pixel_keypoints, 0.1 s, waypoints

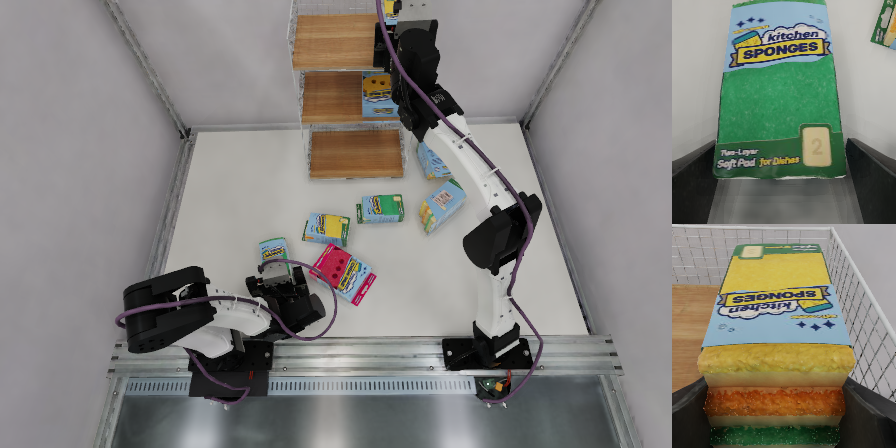R 136 -387 776, 2 -90 43, 100 -1 -6, 67. L -150 139 973, -21 -64 74, 97 -22 9, 85. Camera 939, -4 -49 -87

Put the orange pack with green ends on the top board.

R568288502552225499574225503 L447635502463572502422586501
